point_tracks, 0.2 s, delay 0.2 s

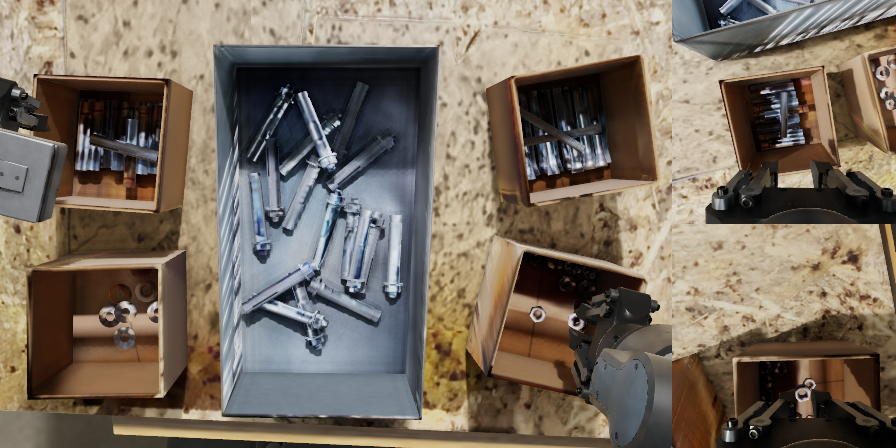R 214 87 750, 0 -8 100, -25 96 8, 15. L -234 -60 667, 0 -7 100, -25 97 7, 30. Camera 836, 0 7 -100
0: (625.1, 354.4, 0.631)
1: (584.1, 303.5, 0.749)
2: (573.3, 341.0, 0.752)
10: (-27.7, 145.1, 0.547)
11: (30.3, 178.7, 0.669)
12: (44.5, 117.1, 0.665)

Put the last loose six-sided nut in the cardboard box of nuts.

0: (600.5, 338.5, 0.691)
1: (564.2, 302.4, 0.810)
2: (558.5, 322.5, 0.811)
10: (-27.4, 144.8, 0.547)
11: (30.4, 179.0, 0.668)
12: (44.9, 116.7, 0.665)
